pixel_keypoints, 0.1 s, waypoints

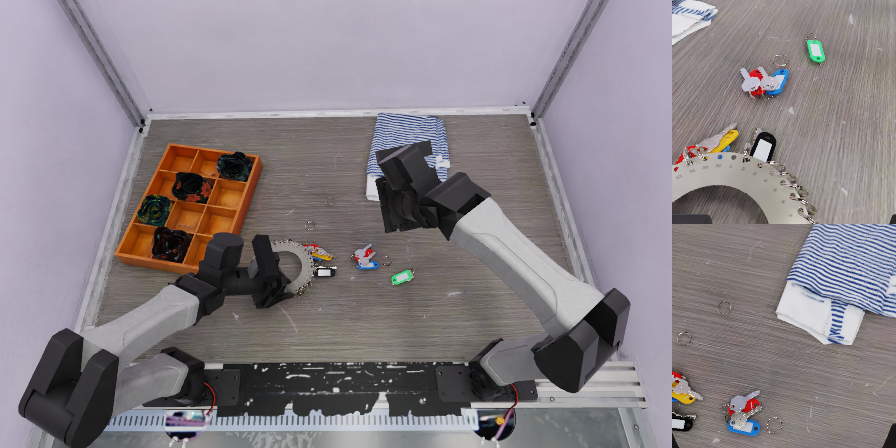R 128 -7 846, -11 -12 99, 97 -21 8, 43. L -108 145 954, 82 5 57, 31 81 -50, 28. Camera 946, -3 -49 -87

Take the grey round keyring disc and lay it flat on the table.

R582506500548501500582489500 L396609514449611517446599503
